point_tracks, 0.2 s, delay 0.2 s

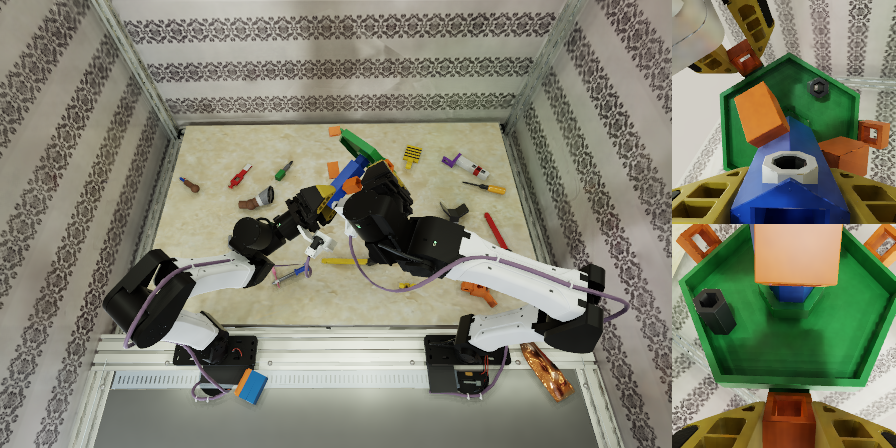R 96 -99 699, 8 -78 62, -62 -53 -58, 23. L -9 -62 776, 81 -57 -12, 32 26 91, 38. Camera 966, -2 -49 -87
0: (386.8, 220.9, 0.624)
1: (392.7, 178.5, 0.711)
2: (380.3, 164.7, 0.686)
10: (285.9, 226.9, 0.791)
11: (335.9, 199.0, 0.803)
12: (326.7, 189.7, 0.750)

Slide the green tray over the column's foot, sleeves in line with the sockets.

0: (382.2, 226.3, 0.625)
1: (385.4, 179.7, 0.705)
2: (379.6, 173.3, 0.693)
10: (285.9, 226.9, 0.791)
11: (333.1, 196.1, 0.785)
12: (329.9, 192.9, 0.767)
